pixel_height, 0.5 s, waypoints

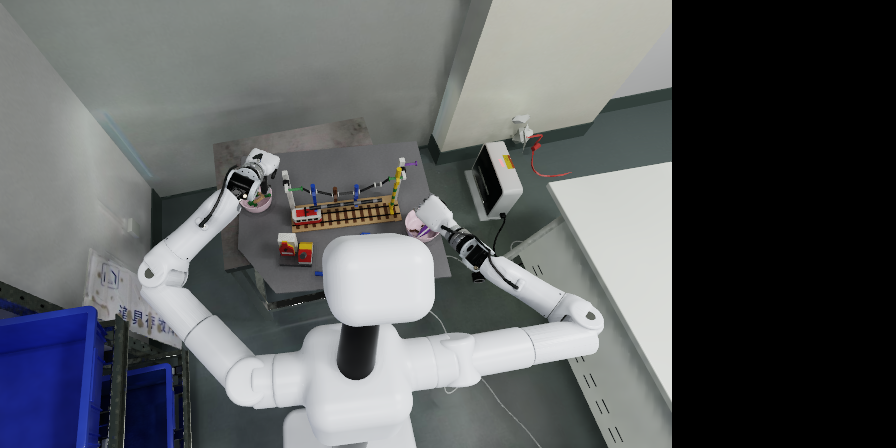R 258 1027 590, -11 92 37, -70 -34 63, 34, tips -39 123 190, -44 175 207, -50 121 152, -70 125 143, -91 131 136. L -212 888 633, 5 100 7, 23 -8 97, 22, tips 22 100 201, 22 158 213, 33 118 159, 55 122 155, 77 127 151. Camera 1124, -2 88 48, 100 2 0

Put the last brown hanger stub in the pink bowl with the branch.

R425217097500500500506t500501500i500499500 L304180254490523486506t500501500i500499500
